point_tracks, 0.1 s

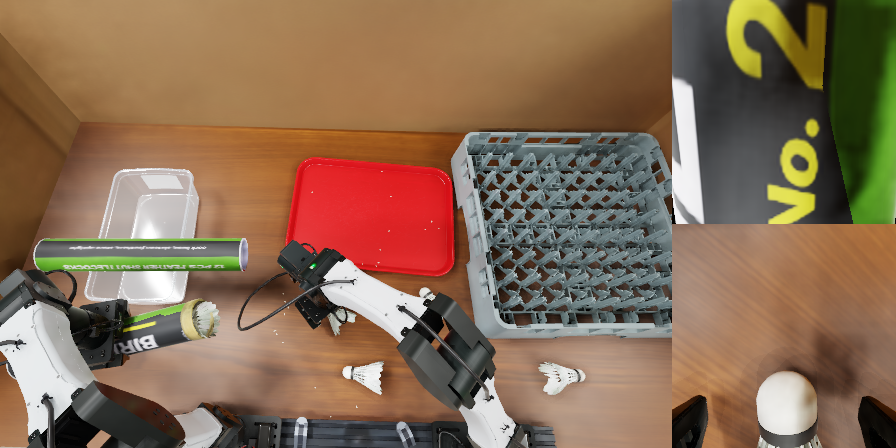R -21 186 871, 0 42 91, 78 -57 26, 73. L -402 218 725, 6 41 91, -16 -90 41, 68. Camera 891, 1 -41 -91
0: (325.4, 292.1, 0.762)
1: (310.6, 319.0, 0.858)
2: (342.8, 293.2, 0.883)
10: (82.2, 329.0, 0.616)
11: (125.4, 315.9, 0.744)
12: (122.3, 363.5, 0.707)

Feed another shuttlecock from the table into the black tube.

0: (334.1, 297.0, 0.713)
1: (312.7, 319.0, 0.814)
2: (346.6, 291.9, 0.838)
10: (82.2, 329.0, 0.616)
11: (124.8, 326.5, 0.735)
12: (123.1, 352.1, 0.716)
